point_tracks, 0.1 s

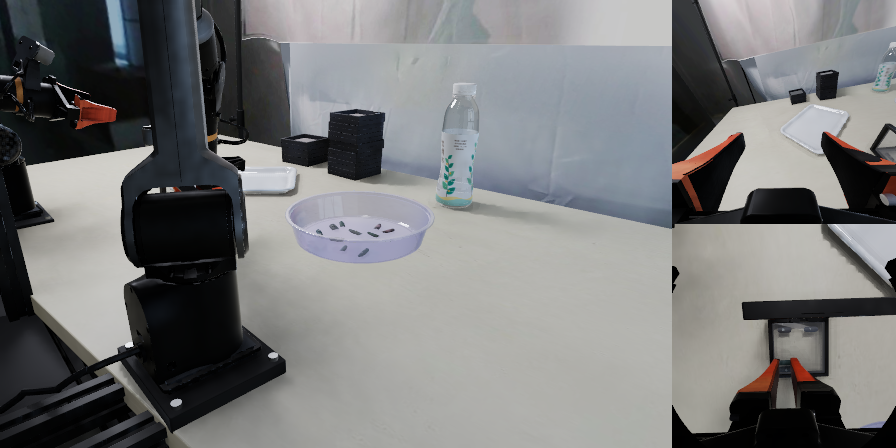R -226 -21 762, -17 84 51, 72 -25 65, 17. L -444 -218 875, 63 -7 77, 72 41 -56, 100. Camera 289, 0 -93 -36
0: (197.3, 141.2, 0.701)
1: (184.7, 213.5, 0.750)
2: (205.9, 208.2, 0.774)
10: (21.2, 96.8, 0.783)
11: (110.4, 114.8, 0.842)
12: (81.8, 97.5, 0.909)

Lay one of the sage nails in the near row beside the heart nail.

0: (194.3, 137.2, 0.702)
1: (182.0, 208.6, 0.753)
2: (201.3, 204.0, 0.775)
10: (21.2, 96.8, 0.783)
11: (110.4, 114.7, 0.842)
12: (81.9, 97.4, 0.909)
